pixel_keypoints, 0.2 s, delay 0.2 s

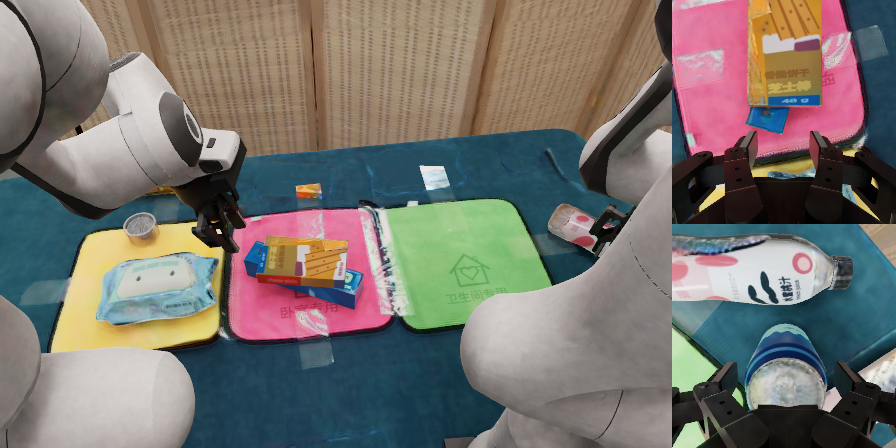R 489 68 849, 1 66 75, 79 45 -42, 85. L -174 16 853, 31 65 69, -10 74 -66, 47. Camera 771, -2 -66 -75

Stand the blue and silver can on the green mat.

R819493506754540506819587505 L364439500394534502403494498
